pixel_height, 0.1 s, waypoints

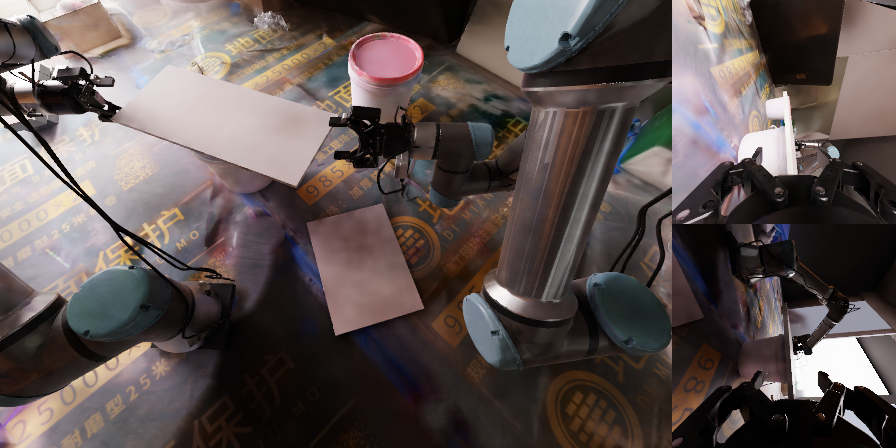R -20 453 424, -99 9 14, -8 -99 11, 88. L -531 453 570, 99 9 10, 10 -99 -10, 87. Camera 651, -2 90 43, 100 2 0

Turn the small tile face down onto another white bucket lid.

R330143196504500500499 L129096198495498497499
